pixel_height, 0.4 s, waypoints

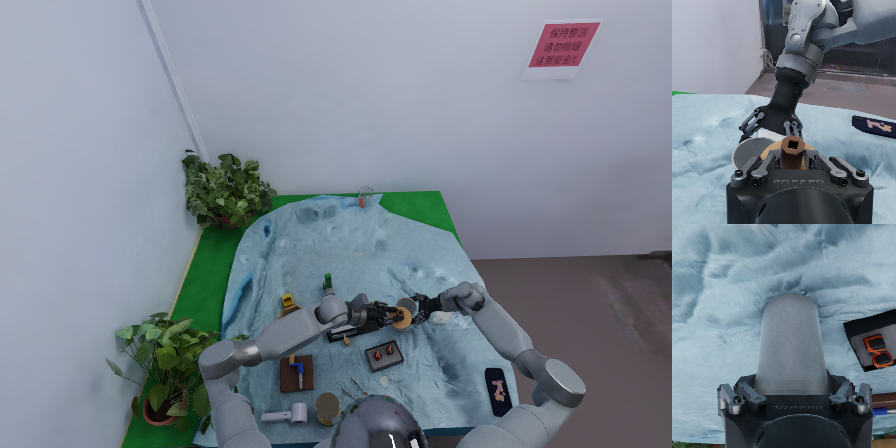R 244 1240 628, -69 71 16, -21 1 -98, 83. L 209 1125 561, 83 51 23, 27 0 -96, 28. Camera 1345, -2 75 67, 100 2 0

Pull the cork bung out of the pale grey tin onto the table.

R407312113500499499519 L417341165497501501472
